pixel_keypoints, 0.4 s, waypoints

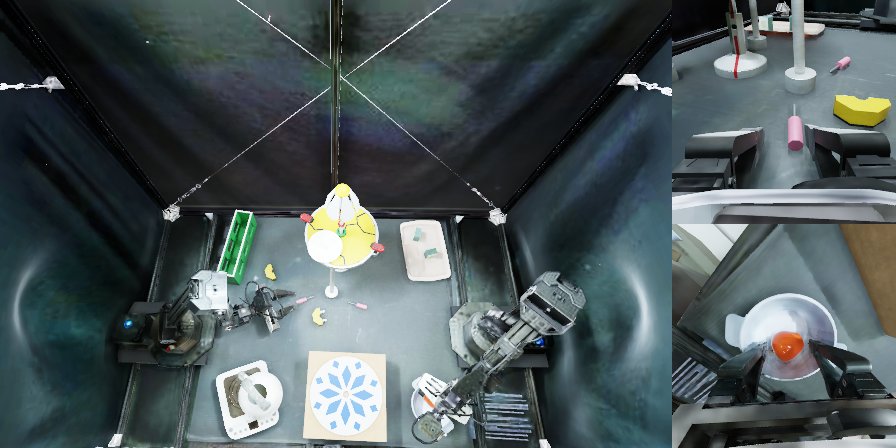R 282 512 1104, -13 53 84, -76 -59 26, 62. L -136 245 1244, 89 -22 41, 38 84 -39, 33. Camera 1250, 1 -43 -90

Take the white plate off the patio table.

R614750454608775459586748456 L417634459457637461453608464
